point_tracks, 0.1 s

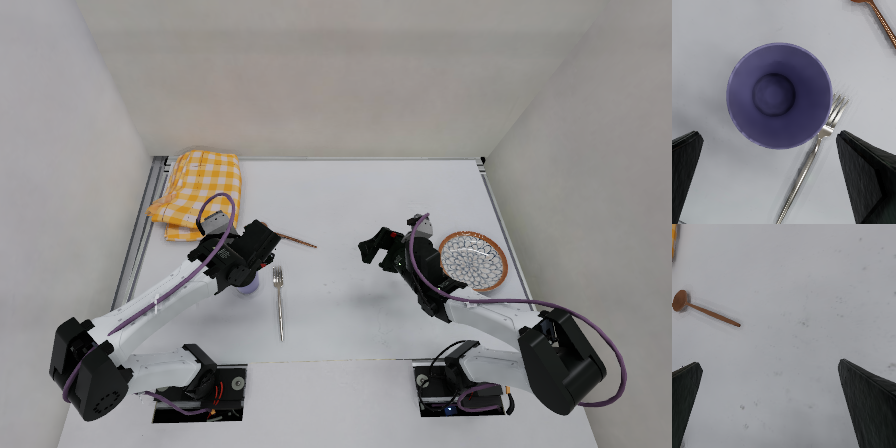R 108 61 961, -37 -52 77, 82 22 54, 96. L -236 100 884, -37 -12 92, 83 -49 27, 96. Camera 950, 2 -57 -82
0: (400.5, 276.7, 0.869)
1: (360.2, 243.3, 0.930)
2: (393.7, 251.5, 0.992)
10: (244.7, 278.4, 0.773)
11: (259.0, 253.3, 0.899)
12: (215.6, 278.7, 0.868)

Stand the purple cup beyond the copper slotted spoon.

10: (248.7, 277.5, 0.773)
11: (260.1, 251.2, 0.898)
12: (215.9, 275.5, 0.863)
